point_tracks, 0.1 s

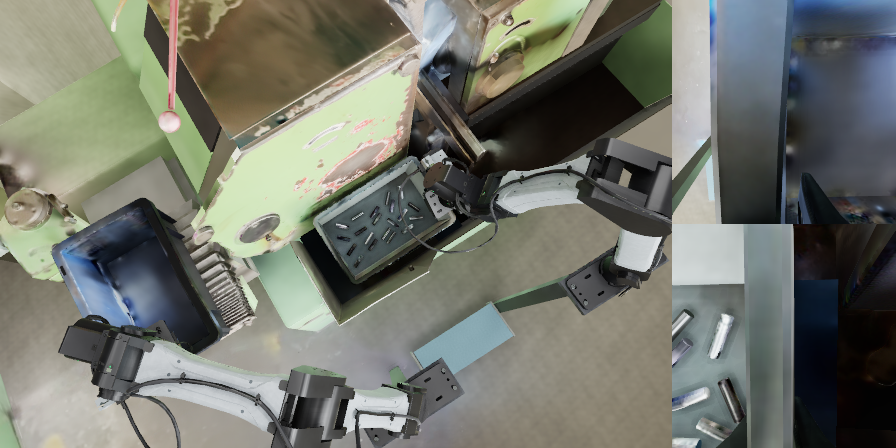R 220 -79 1056, -28 -17 94, 83 -53 15, 12. L -293 239 806, -11 31 94, -53 -82 21, 15. Camera 1274, -10 -25 -96
0: (457.9, 196.2, 0.943)
1: (424.9, 193.8, 1.054)
2: (436.1, 186.6, 1.059)
10: (152.7, 356.4, 0.693)
11: (166.3, 350.2, 0.810)
12: (175.3, 367.6, 0.802)

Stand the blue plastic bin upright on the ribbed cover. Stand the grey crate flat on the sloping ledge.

0: (458.6, 196.5, 0.944)
1: (428.3, 192.8, 1.057)
2: (435.2, 188.3, 1.059)
10: (153.1, 355.7, 0.696)
11: (169.2, 354.2, 0.811)
12: (174.2, 364.2, 0.806)
